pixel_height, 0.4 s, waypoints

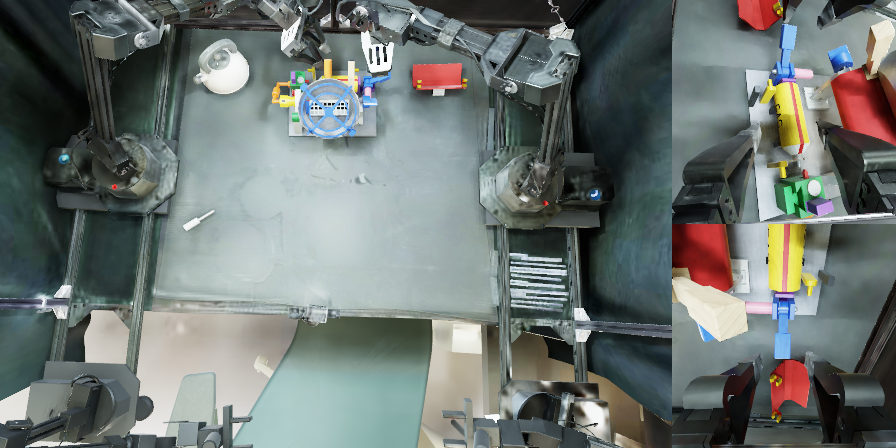R 105 893 544, 21 98 3, -5 -2 100, 40. L -23 922 579, 73 60 -32, -10 -38 -92, 54. Camera 1016, 0 98 18, 100 0 0

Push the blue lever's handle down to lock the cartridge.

R382071095499505500501 L325058095500500500501
